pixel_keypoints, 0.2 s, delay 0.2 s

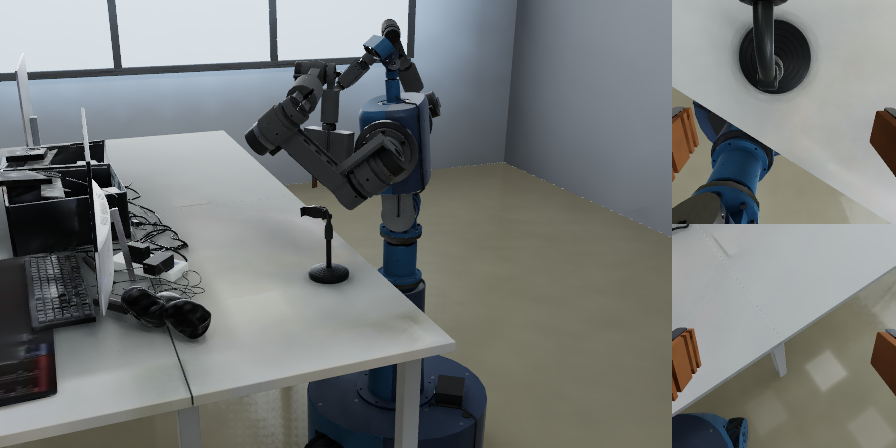R -12 -458 2530, -69 61 38, 24 -30 92, 68. L -25 -103 1910, -5 96 29, -84 -19 50, 68. Base. Head 24 41. Camera 818, 0 -94 -34

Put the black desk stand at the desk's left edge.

R520272500494310500500305500 L495387501481450502504459500 B500500500 E500500
